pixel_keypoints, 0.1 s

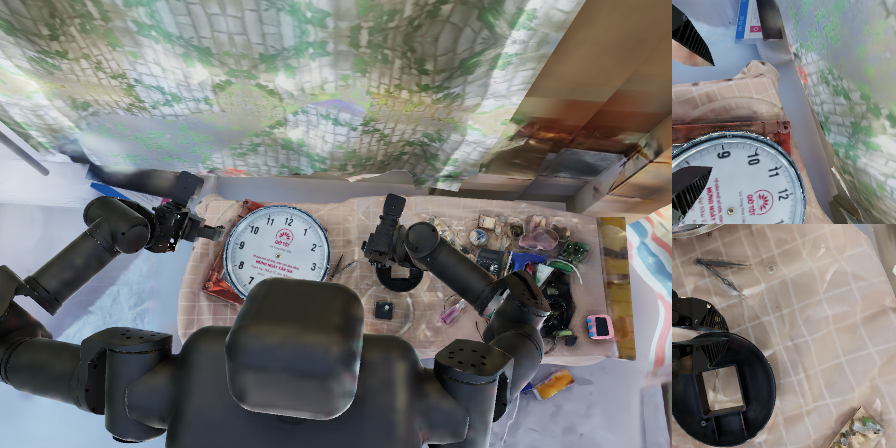R 113 101 1390, -1 32 95, 95 28 -9, 6. L -329 -5 1312, 16 -5 99, 91 39 -13, 94. Camera 1420, 1 -32 -95

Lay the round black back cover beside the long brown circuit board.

R550517510542535509549538510 L350501500391510500351484500
